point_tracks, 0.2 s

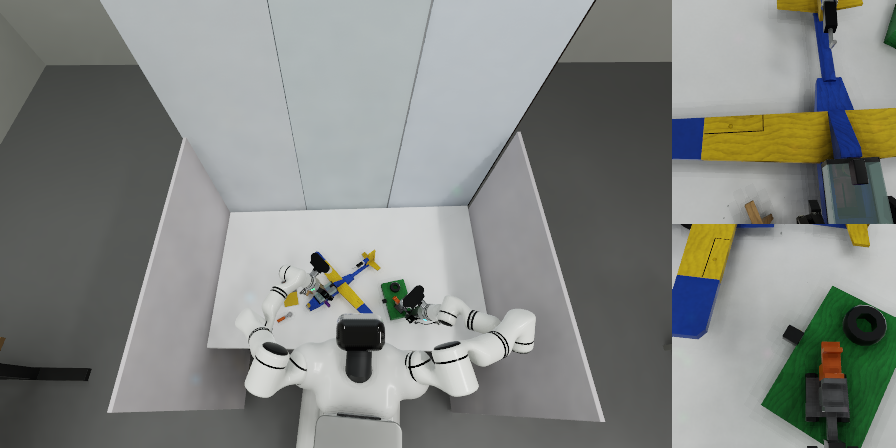R 302 364 1423, -16 27 95, 74 -61 29, 23. L -41 290 1493, 34 38 86, 60 61 -51, 59. Camera 1522, -2 -46 -89
0: (422.1, 313.1, 1.309)
1: (406.9, 317.6, 1.417)
2: (414.1, 310.4, 1.430)
10: (315.1, 285.8, 1.390)
11: (331.8, 299.0, 1.473)
12: (320.8, 285.7, 1.513)

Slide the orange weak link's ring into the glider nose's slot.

0: (423.2, 313.0, 1.307)
1: (407.9, 317.5, 1.415)
2: (415.3, 310.2, 1.427)
10: (313.8, 285.2, 1.380)
11: (330.8, 298.6, 1.463)
12: (319.6, 285.1, 1.504)
